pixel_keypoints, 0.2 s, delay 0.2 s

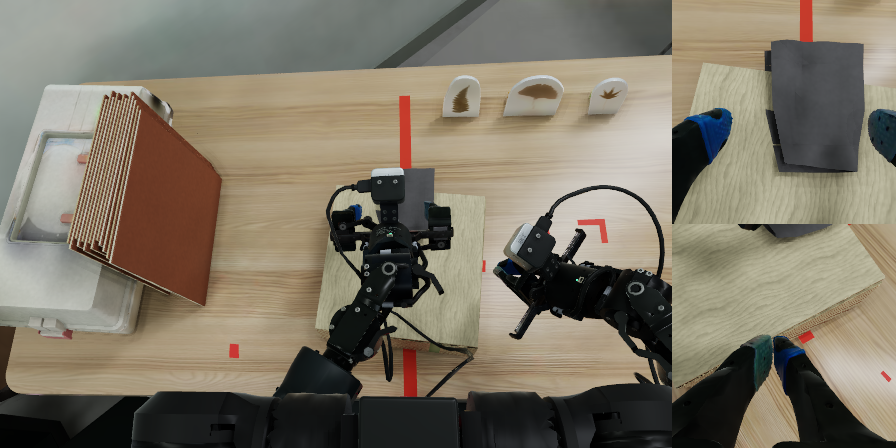R 226 63 809, -52 -12 84, 59 -77 25, 0. L 84 -22 875, 10 -44 89, 99 -4 -13, 93. Camera 928, -11 -37 -92

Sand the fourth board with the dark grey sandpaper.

R746596494664579493671562493 L567530502605470503526477503
